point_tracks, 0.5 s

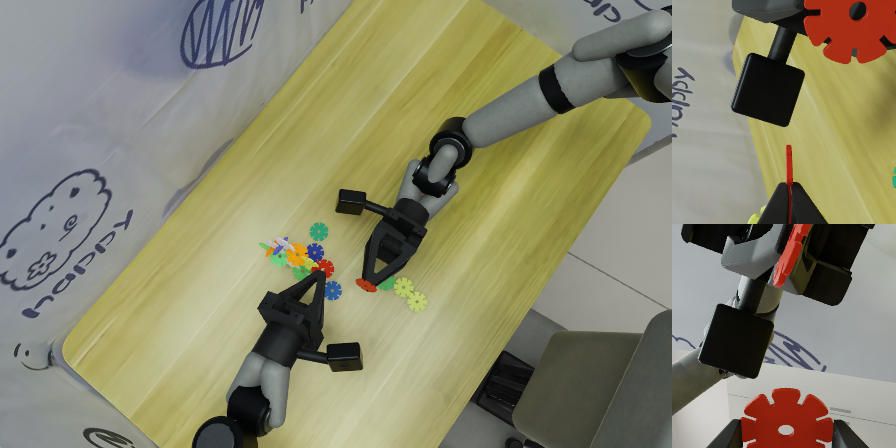R 50 80 722, -51 75 -43, -15 41 90, 32. L -25 77 712, 44 -76 48, 16 59 79, 1. Camera 875, 0 -19 -98
0: (408.5, 217.5, 0.773)
1: (374.8, 273.5, 0.699)
2: (367.2, 284.8, 0.745)
10: (275.6, 352.7, 0.654)
11: (319.4, 281.9, 0.720)
12: (316.7, 274.5, 0.704)

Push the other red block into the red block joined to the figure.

0: (400.6, 217.0, 0.769)
1: (365.8, 271.7, 0.693)
2: (358.7, 283.4, 0.735)
10: (275.5, 352.8, 0.654)
11: (319.3, 281.8, 0.720)
12: (316.6, 274.6, 0.704)
